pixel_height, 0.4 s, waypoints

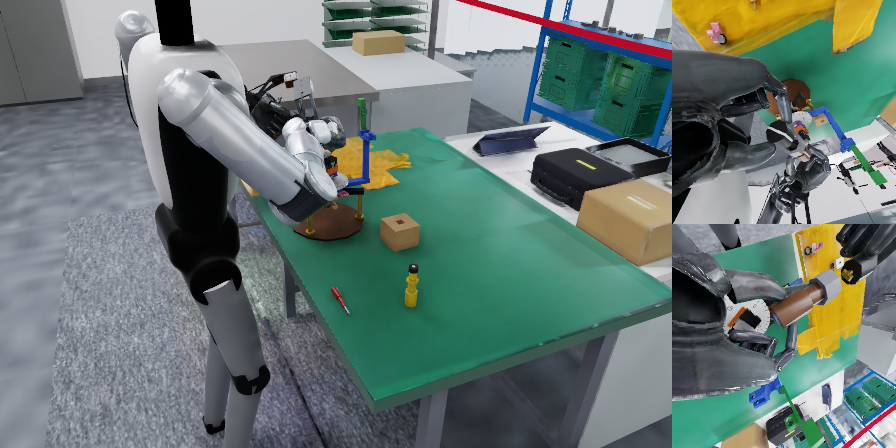R -57 524 1377, -40 59 71, 87 0 49, 28, tips 70 133 65, 40 134 144, 26 99 68, 2 107 72, -20 113 68. L -120 522 1486, 64 -13 -76, -61 -68 -40, 29, tips 51 -125 90, 6 -131 147, -8 -97 68, -29 -99 69, -49 -97 67. Camera 768, 0 51 86, 100 0 0

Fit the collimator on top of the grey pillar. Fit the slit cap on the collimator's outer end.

R313131245499500501472t500500500i500500500m500500500r500500500 L293117247500500500471t500500500i500500500l500500500
